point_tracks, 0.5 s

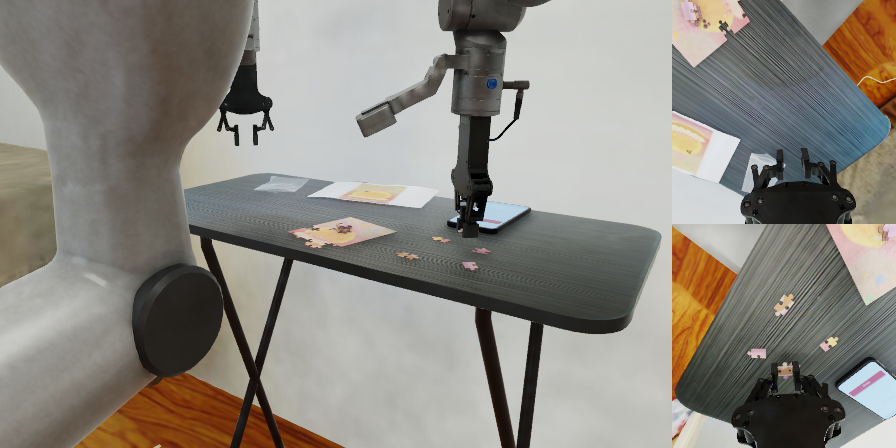R 165 -1 698, 0 96 28, -7 -28 96, 18. L -150 -146 927, 0 96 28, -99 5 -16, 23. Camera 238, 0 -96 -28
0: (474.1, 127.1, 0.664)
1: (472.2, 227.8, 0.679)
2: (463.1, 219.3, 0.716)
10: (242.5, 61.4, 0.893)
11: (233.0, 136.6, 0.923)
12: (258.9, 136.0, 0.930)

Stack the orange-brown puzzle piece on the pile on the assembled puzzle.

0: (373.6, 120.5, 0.737)
1: (374.6, 210.9, 0.755)
2: (369.9, 205.1, 0.786)
10: (242.5, 61.4, 0.893)
11: (233.1, 136.6, 0.924)
12: (258.8, 136.0, 0.930)
